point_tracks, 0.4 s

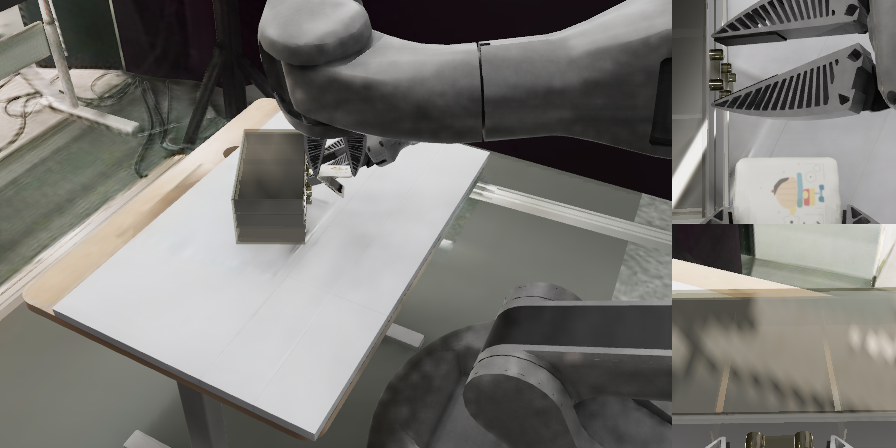R -39 -101 1251, -86 40 33, -1 -64 77, 46. L -1 -96 1110, 0 57 82, 100 1 -1, 53. Camera 811, 1 -77 -64
0: (371.0, 141.7, 1.212)
1: (314.9, 180.3, 1.226)
2: (315.6, 160.1, 1.277)
10: (335.3, 115.8, 1.012)
11: (357.3, 166.9, 1.110)
12: (313.5, 166.3, 1.110)

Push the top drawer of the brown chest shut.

0: (371.1, 141.7, 1.213)
1: (315.0, 180.6, 1.225)
2: (315.5, 159.8, 1.278)
10: (330.5, 108.7, 1.015)
11: (350.4, 161.1, 1.113)
12: (309.7, 160.7, 1.112)
